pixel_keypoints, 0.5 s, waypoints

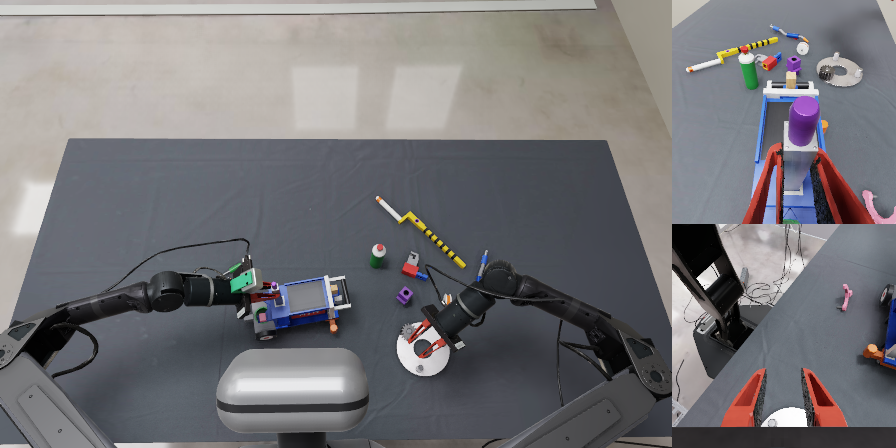R 173 263 971, -61 68 40, -54 -73 42, 32. L -144 154 1034, 84 8 54, 19 88 -43, 16. Camera 1208, 2 -45 -89

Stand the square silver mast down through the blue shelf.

R621633500589701499572666501 L387602506438608509437596502
